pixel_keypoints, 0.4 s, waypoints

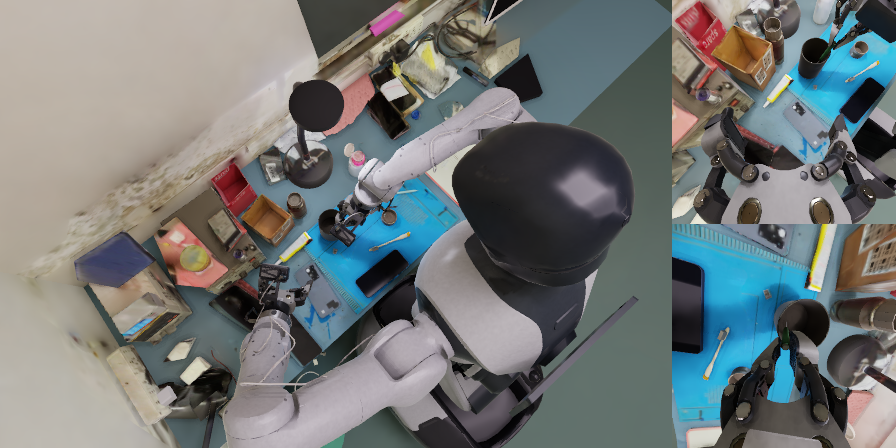R 23 -5 1227, -37 45 81, -79 -61 -3, 12. L -129 142 1091, 10 -59 80, 99 11 -4, 120. Camera 1296, -1 -27 -96

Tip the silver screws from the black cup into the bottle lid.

R524471503511502502505496503 L443628500479583500425574500
